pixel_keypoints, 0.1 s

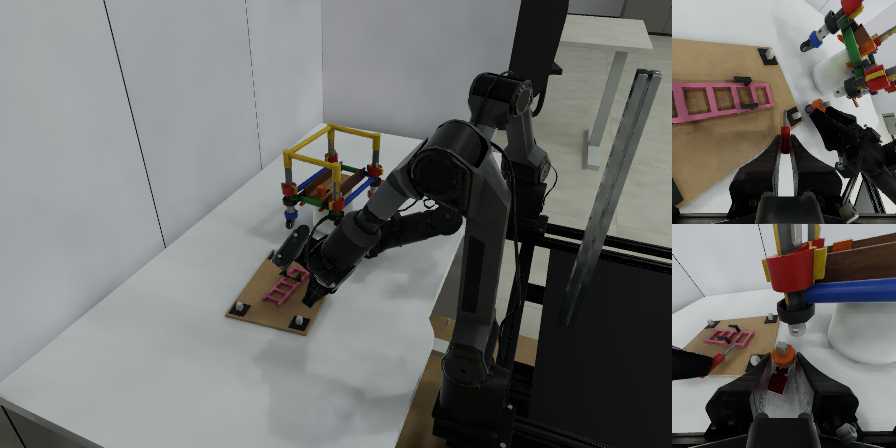R 18 44 1053, -92 25 31, 20 -38 90, 30. L -11 94 960, -1 17 99, 59 -79 14, 11. Camera 643, 0 -84 -55

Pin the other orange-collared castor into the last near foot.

R564506509506531512510520502 L494566500497569499491581501
